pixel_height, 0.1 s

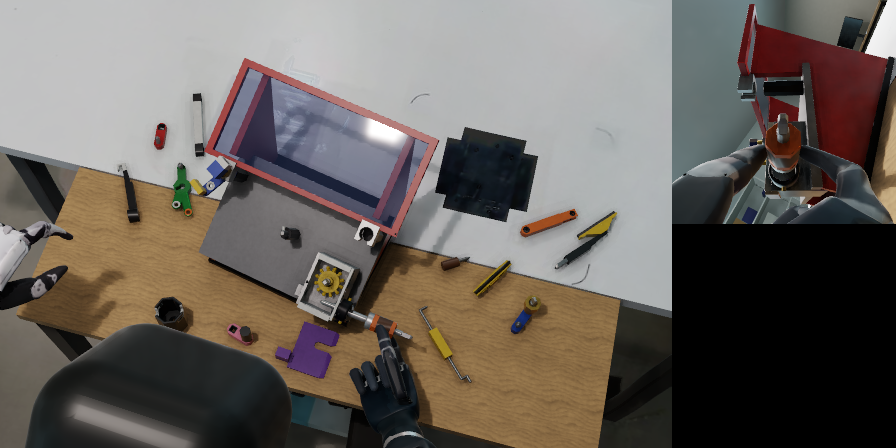R 63 1236 407, -28 -34 90, 15 91 40, 22, tips 2 90 168, 1 135 181, -12 97 120, -32 101 120, -51 103 119. L -345 1100 458, 65 68 35, 18 -58 80, 35, tips -13 107 156, -14 163 162, 5 116 106, 20 117 104, 41 119 105. Camera 1315, 0 91 41, 100 0 0

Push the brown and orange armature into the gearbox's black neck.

R377325079500499500478t500500500i500500500 L064254215500500500506t500501500i500499500
